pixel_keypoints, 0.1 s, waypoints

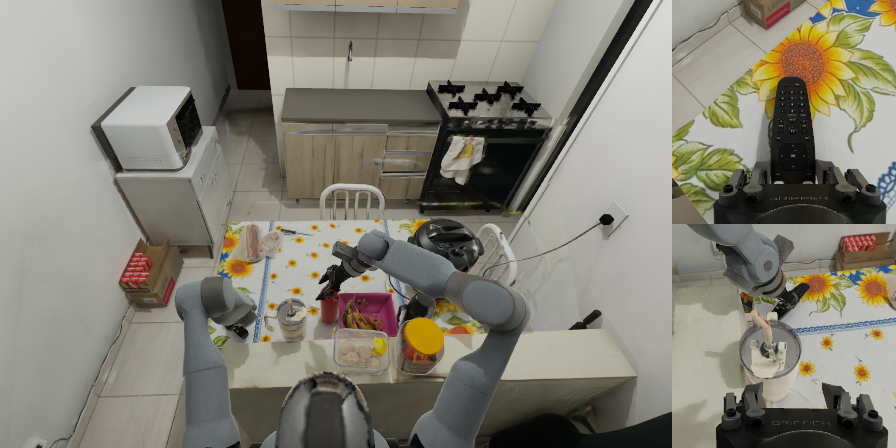R -58 225 1102, -57 53 63, 12 -71 70, 61. L -422 415 1365, -34 41 85, 69 -51 52, 45. Camera 1313, 3 -70 -72

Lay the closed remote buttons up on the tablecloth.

R503577500481617496485582502 L402643503404645499395656507
